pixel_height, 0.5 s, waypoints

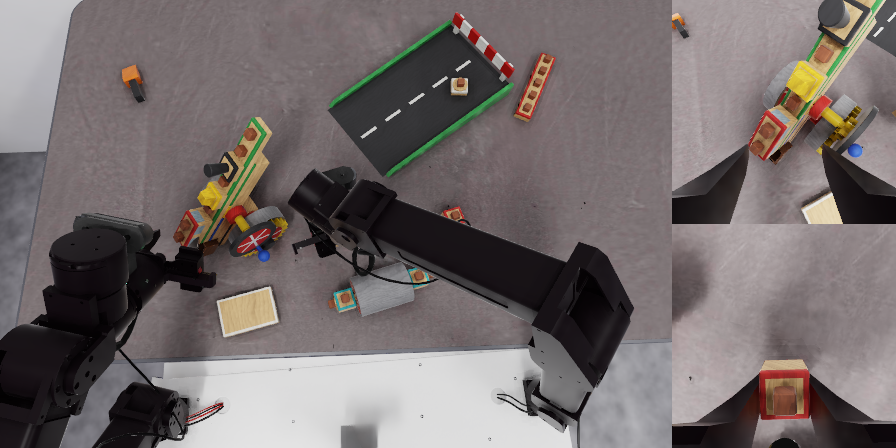R 10 721 207, -8 97 22, 94 0 33, 31. L -222 575 154, 13 73 67, 98 0 -19, 56. Camera 765, 0 95 30, 100 0 0

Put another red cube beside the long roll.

R342233024503503501469 L175241189500499501501
